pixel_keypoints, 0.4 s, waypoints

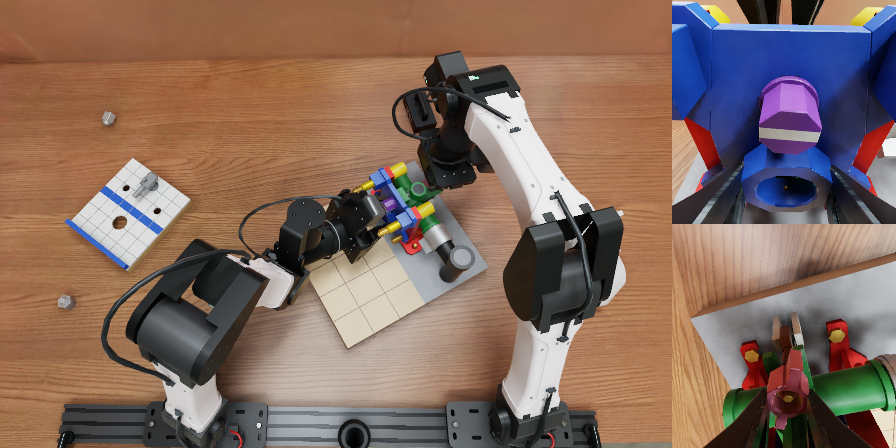R 169 -74 836, -7 39 92, 24 90 -36, 23. L 84 -15 850, 84 -34 41, 48 82 -31, 44. Camera 888, 0 -36 -93

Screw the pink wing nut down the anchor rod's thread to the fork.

R618380500596422499602448502 L489523500549495508544481492
